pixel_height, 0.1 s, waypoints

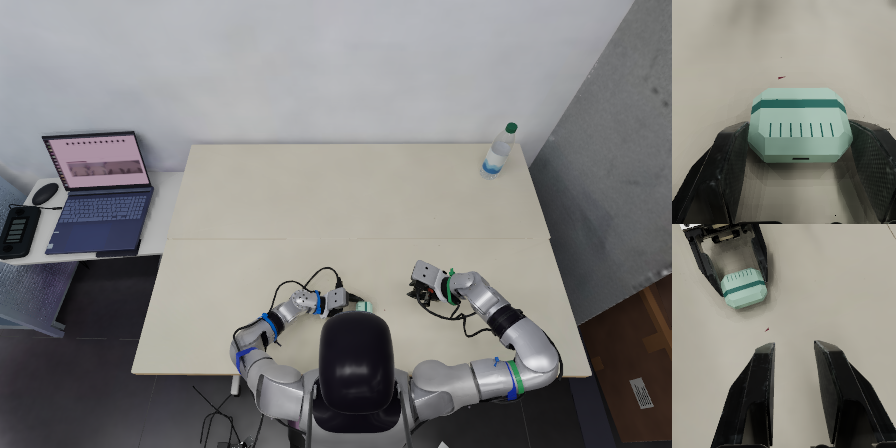R 173 909 358, -62 75 25, 36 -1 93, 20. L 49 1032 345, 94 35 -3, -4 0 -100, 53. Camera 1049, -2 85 52, 100 2 0

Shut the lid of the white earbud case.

R411290140499499500499 L360311011500499500485
